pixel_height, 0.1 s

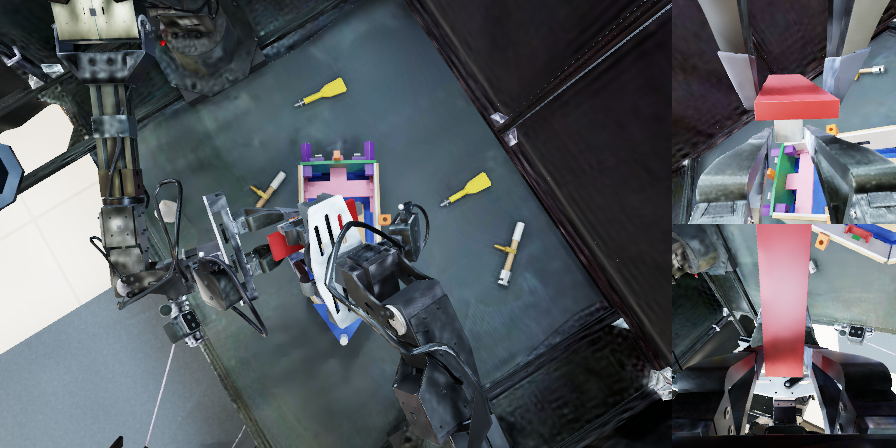R -57 530 28, -55 78 30, 21 47 -86, 34. L -57 578 54, 92 21 33, 21 45 -87, 21. Camera 863, 0 100 9, 100 0 0

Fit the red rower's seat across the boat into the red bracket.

R292241331500501501466 L296225287500500500517
